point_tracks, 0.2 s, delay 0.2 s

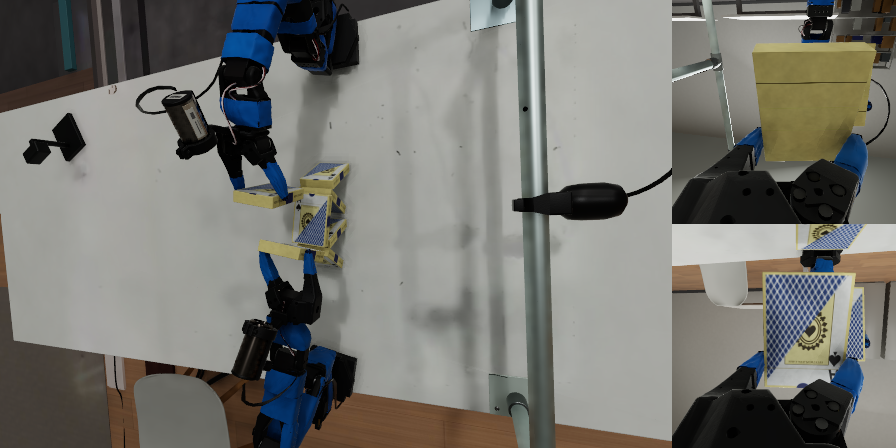R -121 -45 493, -5 91 42, 92 20 -32, 63. L -57 44 481, 13 -98 -13, -93 -17 34, 63. Camera 645, -36 7 -93
0: (247.1, 104.9, 0.442)
1: (228.2, 187.8, 0.506)
2: (277.1, 197.6, 0.479)
10: (286.5, 335.1, 0.498)
11: (270.2, 249.5, 0.496)
12: (322.7, 261.1, 0.467)

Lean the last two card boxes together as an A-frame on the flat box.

0: (256.6, 115.1, 0.449)
1: (254.7, 197.1, 0.512)
2: (279.3, 200.8, 0.498)
10: (285.3, 326.8, 0.507)
11: (279.2, 244.9, 0.503)
12: (305.2, 249.1, 0.489)
